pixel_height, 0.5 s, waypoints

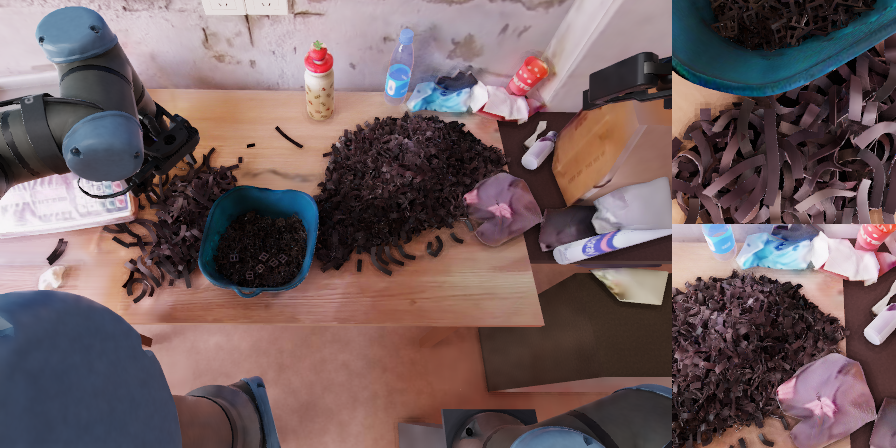R 323 317 308, -2 88 48, 100 0 3, 87. L -293 605 388, 0 100 0, -57 0 -82, 87. Camera 750, 1 90 44, 100 -1 0

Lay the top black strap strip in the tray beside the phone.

R626101433500500500501 L194189070499500500501
